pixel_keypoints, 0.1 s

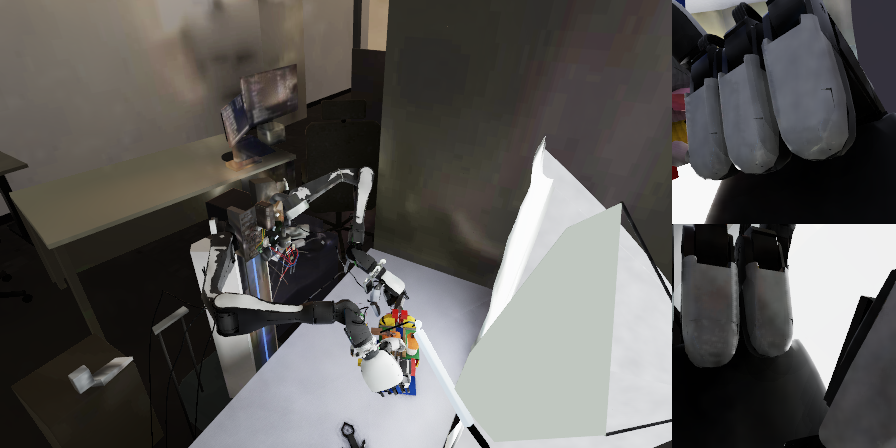R 181 375 1060, 85 5 53, -16 -93 34, 55, tips 31 114 77, 35 34 83, 22 77 10, 38 76 -3, 52 74 -17. L 172 321 1379, -18 89 -43, 98 19 -2, 30, tips 32 -97 75, 33 -40 76, 21 -71 12, 35 -70 -1, 51 -70 -13. Camera 1092, 0 -85 -53

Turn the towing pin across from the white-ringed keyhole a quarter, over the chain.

R546706491580719498576681496t500499500i500501500m500500500r500500500 L552587500556638500540634500t500501500i500499500r500500500
